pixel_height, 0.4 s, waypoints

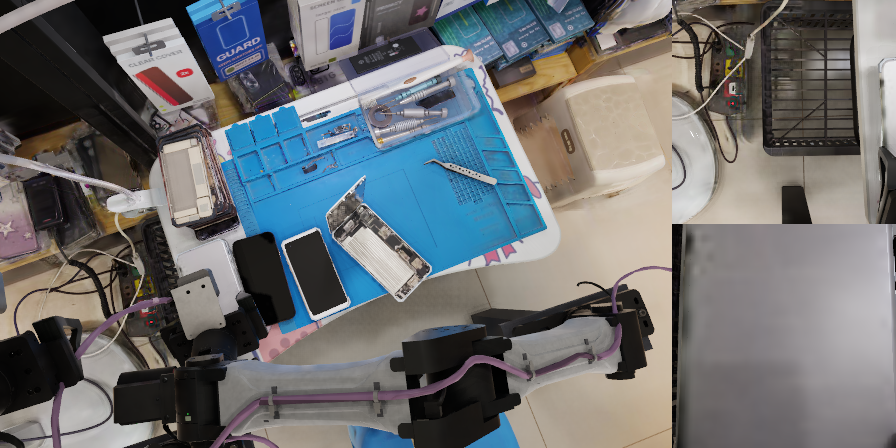R -177 705 -16, -19 84 51, 93 0 36, 78. L -318 506 -45, -10 93 35, 96 0 30, 77. Camera 745, 0 99 16, 100 0 0

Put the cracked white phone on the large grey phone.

R220305038502500499485 L036341239501499500499
